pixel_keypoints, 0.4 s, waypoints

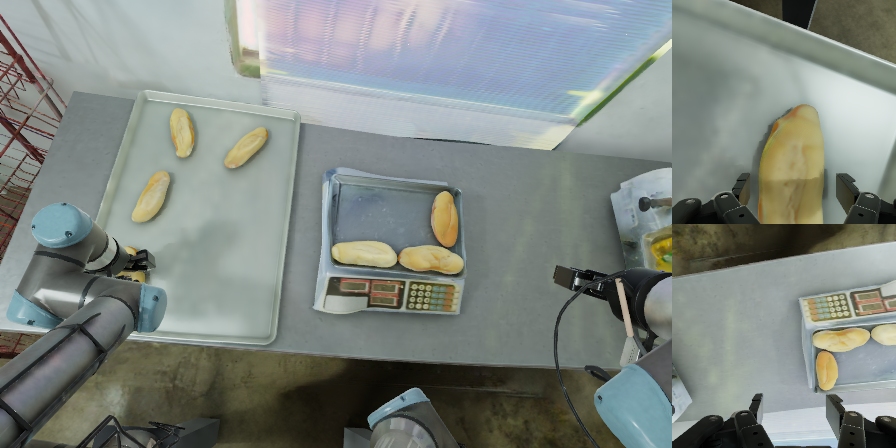R 382 84 625, -2 -6 100, -97 -22 -3, 61. L -479 119 919, -12 38 92, -95 22 -22, 80. Camera 972, 13 -39 -91

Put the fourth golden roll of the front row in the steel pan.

R800608501767589501715570500 L274553501276583503312571498
